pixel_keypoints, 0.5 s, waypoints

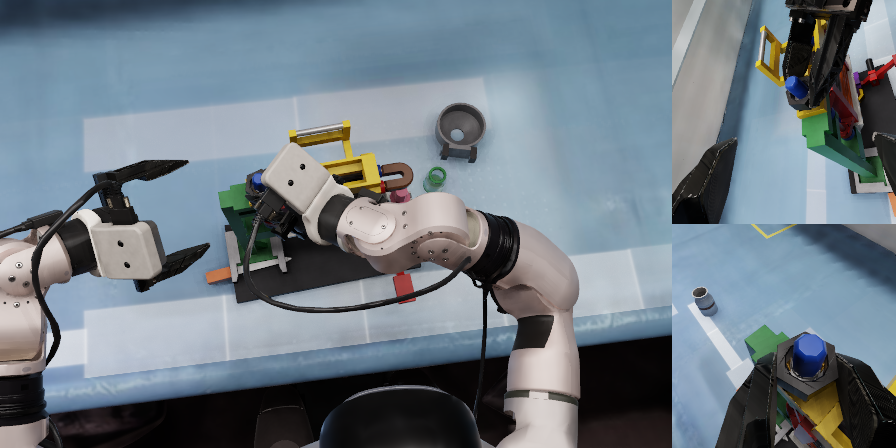R -80 -41 718, -73 -33 60, 55 -80 24, 31. L -151 -16 666, 71 -32 62, 19 94 27, 83. Camera 952, 0 -28 -96

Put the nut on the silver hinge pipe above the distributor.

R509497500411481498447409503 L240537500365550501338401499
